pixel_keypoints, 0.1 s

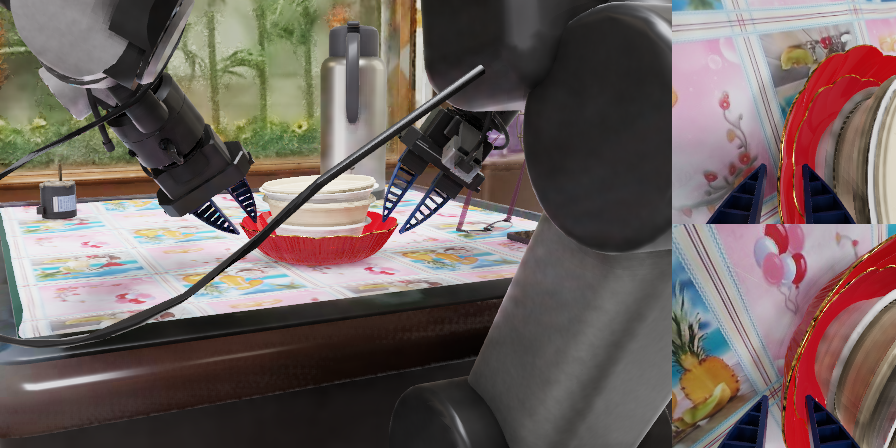R 80 -7 1007, -57 80 19, -82 -54 -17, 24. L -120 -2 988, 44 61 66, 83 -56 -3, 23. Camera 222, 0 -98 -18

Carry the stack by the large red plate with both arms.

R626352495586480496556450495 L342382482412462483380493483
